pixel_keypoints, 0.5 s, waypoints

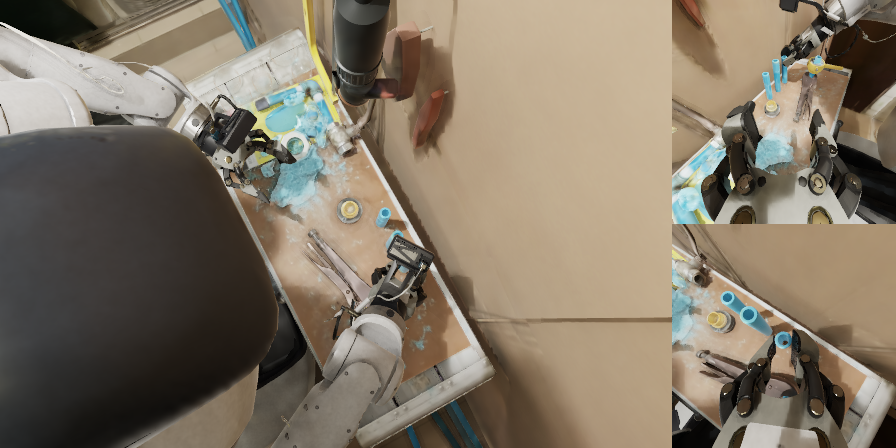R 127 71 979, 36 -56 75, 88 46 -8, 21. L -98 -74 952, 84 53 8, -52 84 -15, 69. Camera 1070, 0 -17 -99

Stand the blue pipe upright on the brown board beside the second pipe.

R551629508555550509586573507 L384379500429470500458403501
